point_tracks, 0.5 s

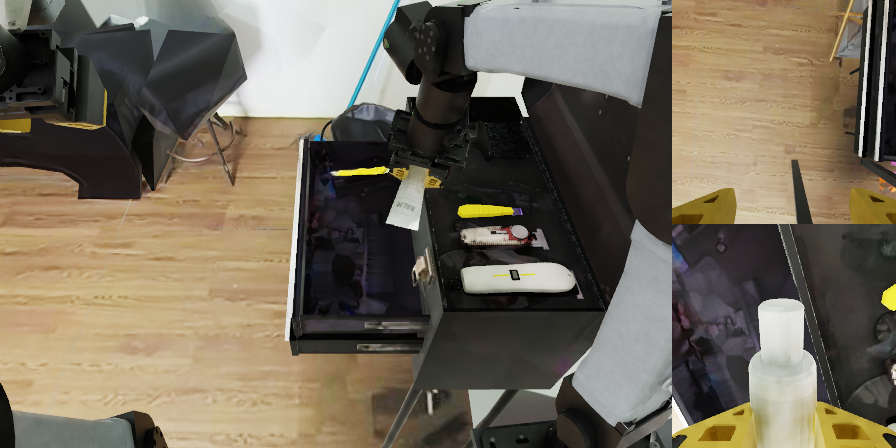R 115 -70 635, -3 47 88, 95 28 -11, 23. L -260 -98 407, -4 21 98, 100 -7 5, 52. Camera 563, 0 -62 -78
0: (435.9, 118.1, 0.529)
1: (401.9, 171.4, 0.637)
2: (430.9, 179.4, 0.632)
10: (-53.0, 34.9, 0.290)
11: (94.1, 115.1, 0.409)
12: (13.9, 119.2, 0.405)

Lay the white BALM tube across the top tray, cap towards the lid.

0: (467.5, 103.4, 0.553)
1: (442.0, 155.1, 0.665)
2: (462.8, 168.8, 0.650)
10: (-52.5, 34.5, 0.290)
11: (94.7, 114.7, 0.409)
12: (13.8, 118.9, 0.405)
